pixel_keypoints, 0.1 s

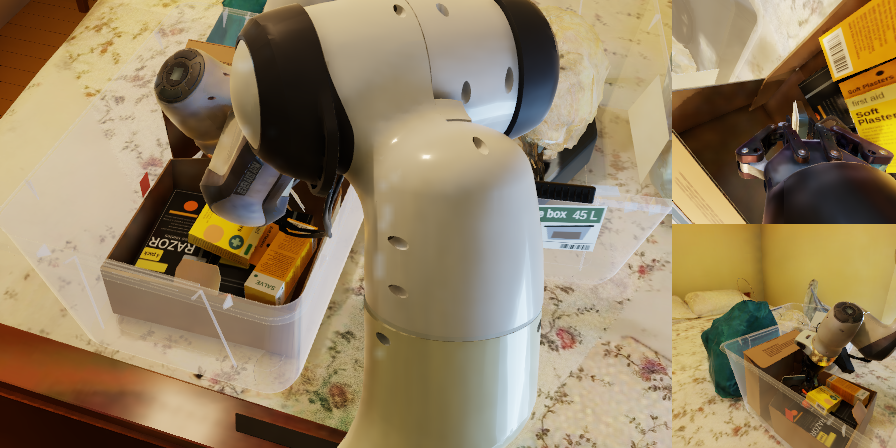R -84 -62 1153, 27 30 92, -72 69 -2, 33. Camera 936, 0 -66 -75

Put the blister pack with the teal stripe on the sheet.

R417394500457423500434456500
